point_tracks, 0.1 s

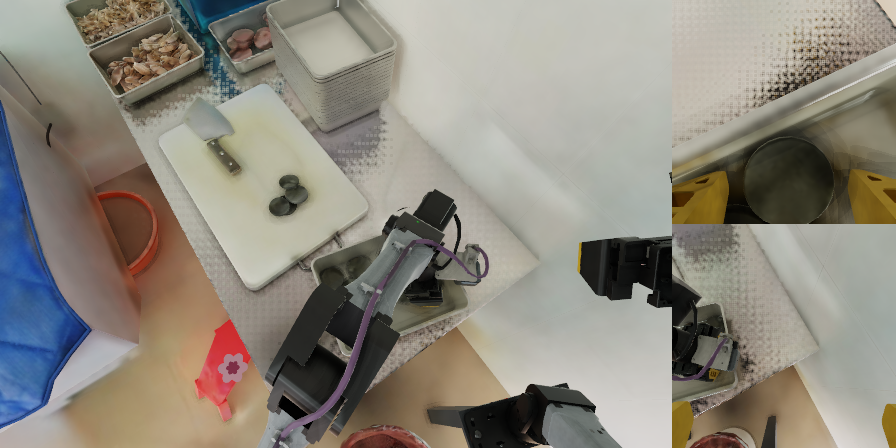R 336 25 424, -1 -25 97, 100 -9 -2, 93. L 190 114 760, 40 43 81, -7 89 -44, 57. Camera 750, 0 -44 -90
0: (752.0, 291.8, 0.308)
1: (586.4, 250.8, 0.425)
2: (688.6, 242.0, 0.423)
10: (417.3, 259.6, 0.662)
11: (431.6, 299.9, 0.743)
12: (430.2, 262.8, 0.777)

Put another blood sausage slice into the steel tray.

0: (751.9, 291.9, 0.308)
1: (586.3, 251.0, 0.425)
2: (688.6, 242.3, 0.423)
10: (417.4, 259.6, 0.661)
11: (431.9, 300.3, 0.741)
12: (430.1, 262.2, 0.776)
